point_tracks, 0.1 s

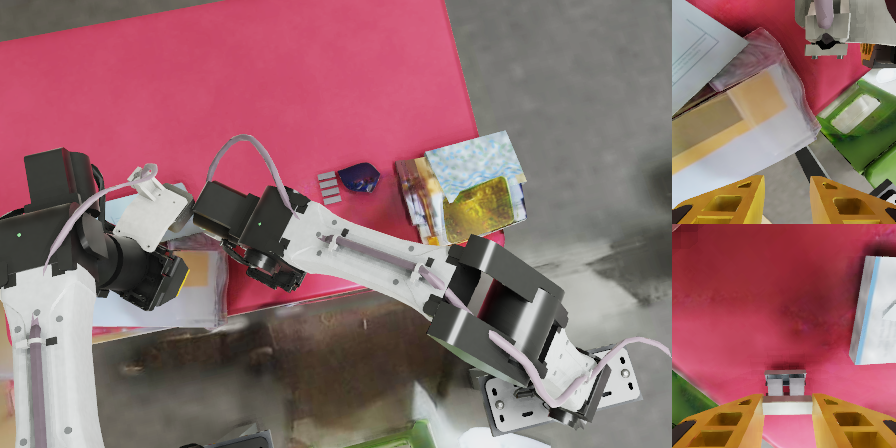R -62 48 932, -1 19 98, 45 -88 17, 24. L -207 55 809, 25 13 96, 87 40 -28, 22. Camera 959, 0 -19 -98
0: (285.0, 245.1, 0.814)
1: (283.6, 272.7, 0.928)
2: (298.2, 244.6, 0.936)
10: (105.1, 261.5, 0.693)
11: (177.0, 277.1, 0.803)
12: (149.2, 262.4, 0.814)

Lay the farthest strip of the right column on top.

0: (289.0, 248.3, 0.823)
1: (289.8, 274.1, 0.938)
2: (302.3, 250.1, 0.944)
10: (105.1, 261.4, 0.694)
11: (177.1, 277.0, 0.803)
12: (149.0, 262.2, 0.815)
